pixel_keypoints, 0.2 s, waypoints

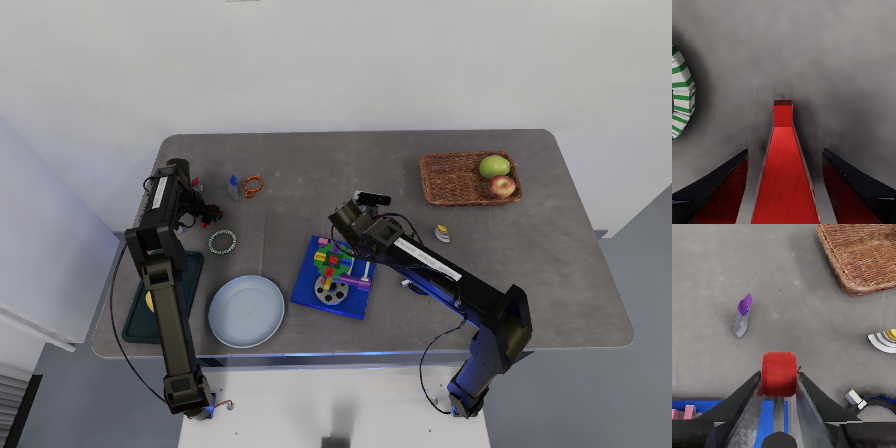R 96 -5 911, 22 -26 94, 96 21 -17, 20. L -391 -26 1174, 13 35 93, -87 -41 28, 44. Camera 986, -3 -53 -85

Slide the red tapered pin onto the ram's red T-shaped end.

R533517499536495498544497501 L356465502368483501381494503
